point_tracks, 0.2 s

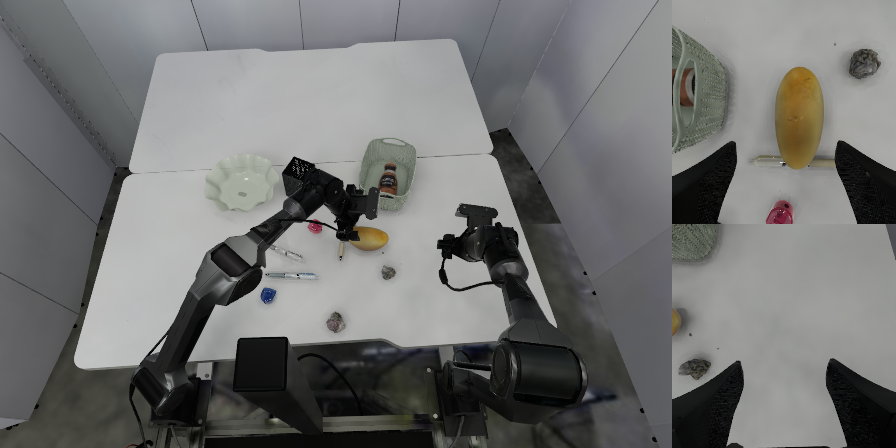R 298 61 905, 5 13 99, 99 13 -7, 67. L 56 -4 1002, 37 36 86, -15 93 -32, 81. Camera 963, -1 -52 -86
0: (478.5, 245.9, 0.786)
1: (444.0, 247.4, 0.908)
2: (481.3, 252.4, 0.901)
10: (341.1, 203.9, 0.899)
11: (354.8, 240.7, 0.986)
12: (359.9, 204.5, 1.019)

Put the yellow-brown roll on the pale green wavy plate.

0: (478.8, 250.8, 0.784)
1: (444.1, 251.0, 0.906)
2: (481.6, 256.5, 0.900)
10: (344.3, 207.2, 0.895)
11: (357.2, 244.5, 0.981)
12: (363.8, 207.9, 1.013)
